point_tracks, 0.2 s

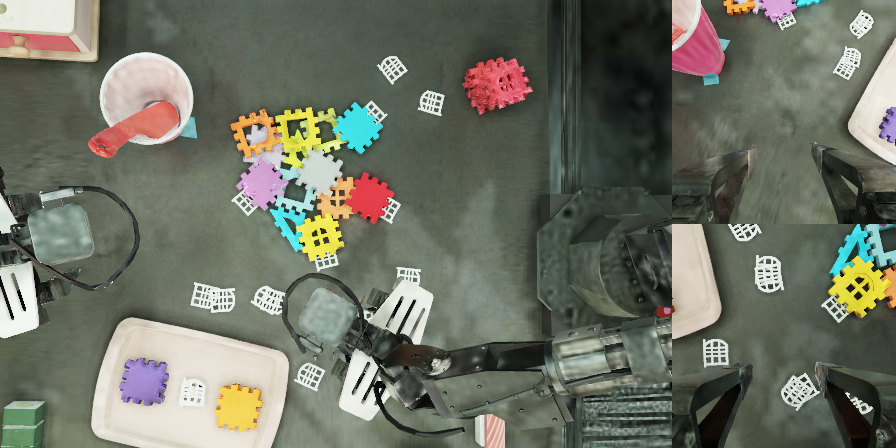R 20 126 783, -38 -9 92, 47 -88 10, 51. L -296 23 703, 24 -7 97, 30 95 -1, 51. Camera 840, 13 -4 -99
0: (398.6, 356.8, 0.672)
1: (338.6, 355.4, 0.779)
2: (365.9, 302.7, 0.786)
10: (-24.6, 258.8, 0.586)
11: (71.5, 276.9, 0.702)
12: (52.2, 214.4, 0.703)

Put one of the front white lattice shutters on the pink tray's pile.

0: (393.7, 365.9, 0.669)
1: (333.7, 363.5, 0.775)
2: (361.1, 310.5, 0.783)
10: (-24.5, 259.0, 0.587)
11: (71.6, 277.0, 0.702)
12: (52.2, 214.5, 0.703)
